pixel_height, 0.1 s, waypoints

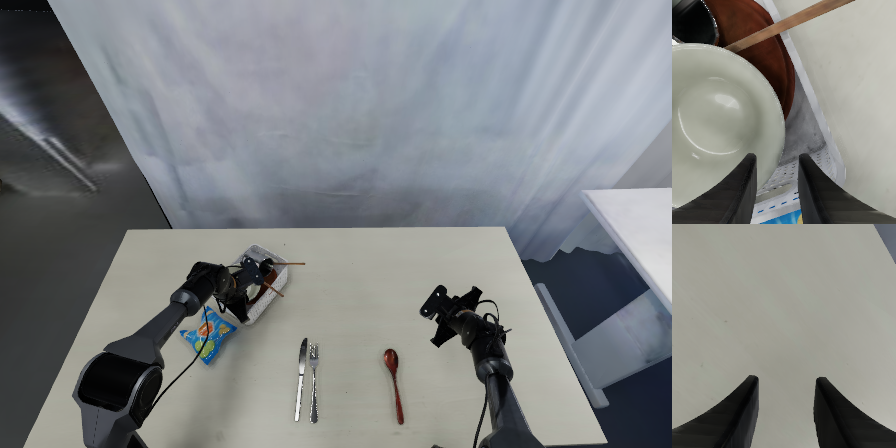R 303 780 400, 3 78 62, 61 -51 61, 30. L -232 835 456, 9 94 32, 53 23 -82, 21. Camera 955, 2 75 66, 100 -3 0

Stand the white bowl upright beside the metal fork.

R446310176500500499501 L247301078501499500499
